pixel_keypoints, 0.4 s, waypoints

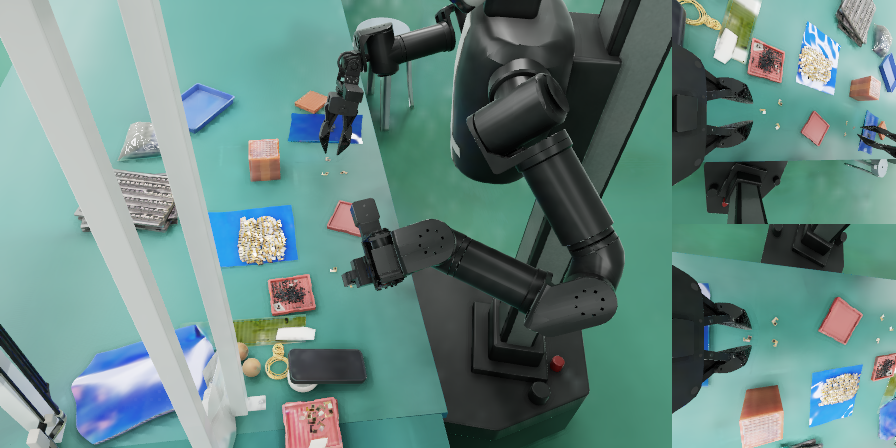R -11 -211 1638, -21 88 43, -97 -12 -23, 30. L 53 120 1265, -15 22 96, 95 -22 20, 33. Camera 1083, 0 -69 -73

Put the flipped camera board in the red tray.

R496334515502398502483394513 L535569500534576499514584500
